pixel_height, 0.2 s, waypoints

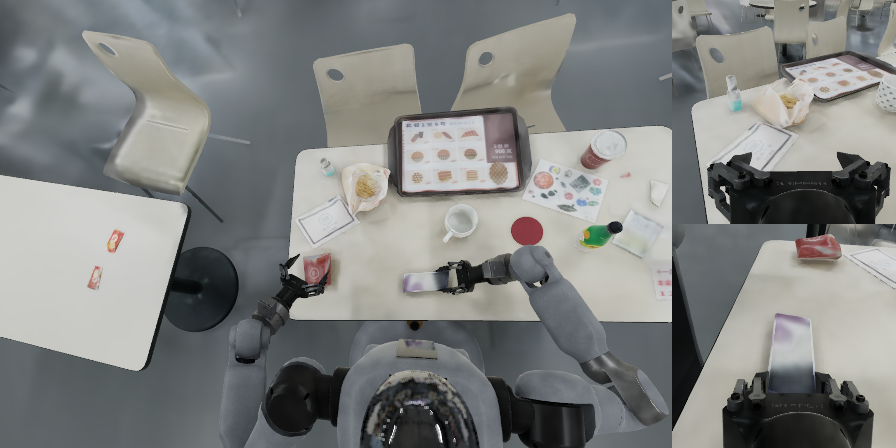R 79 1297 114, -76 64 -6, -8 0 100, 52. L -272 1154 162, 42 54 73, 88 -2 -48, 102. Camera 1314, -17 96 23, 98 18 0

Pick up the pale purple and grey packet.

R437281012500500500528 L331266143502520497500
